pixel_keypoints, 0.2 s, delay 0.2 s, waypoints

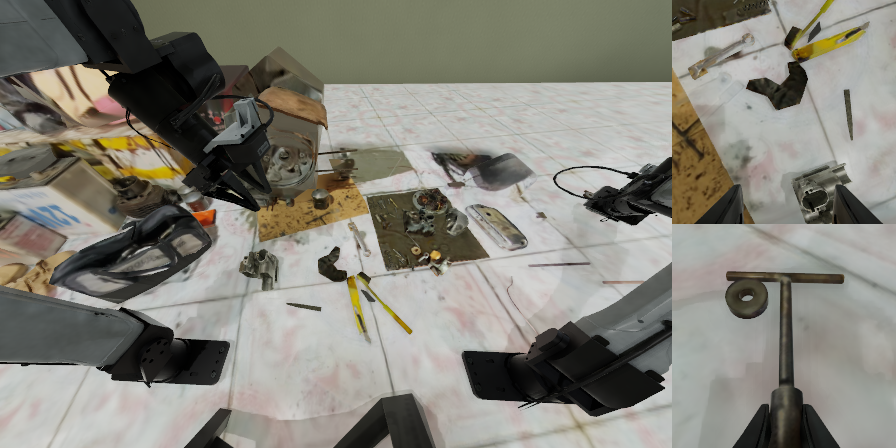R 800 -50 572, 59 0 81, 65 58 -48, 16. L -135 -50 331, 56 61 56, -21 76 -62, 44. Camera 464, -2 -63 -78

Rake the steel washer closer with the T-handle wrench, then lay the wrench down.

R795473458760478464769483477 L355367500413477493431438502
